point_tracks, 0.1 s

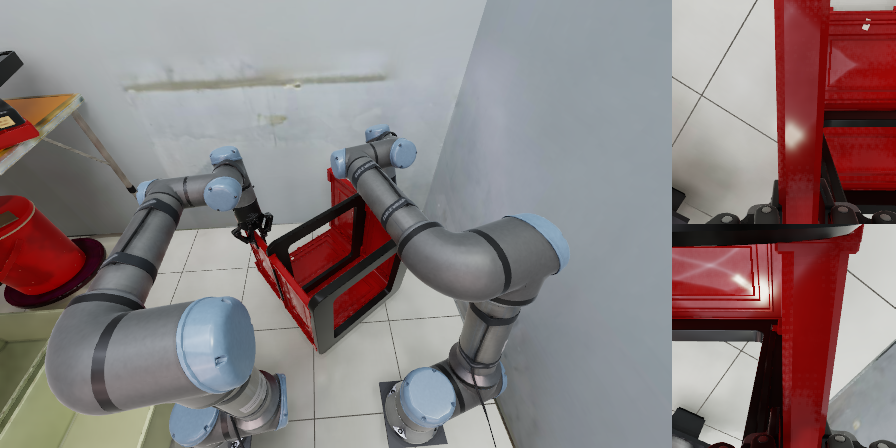R 193 -15 959, 23 84 49, 77 -47 43, 26. L -250 63 893, 13 78 62, 78 -46 43, 25. Camera 1062, -1 -68 -73
0: (385.8, 189.2, 0.900)
1: (386.0, 222.7, 0.949)
2: (394.8, 216.8, 0.969)
10: (248.6, 213.8, 0.819)
11: (266.5, 239.6, 0.902)
12: (254.1, 246.4, 0.883)

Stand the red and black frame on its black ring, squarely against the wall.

0: (386.3, 188.9, 0.901)
1: (389.4, 220.5, 0.957)
2: (393.2, 217.8, 0.966)
10: (249.0, 215.1, 0.816)
11: (263.6, 242.4, 0.896)
12: (258.2, 245.4, 0.887)
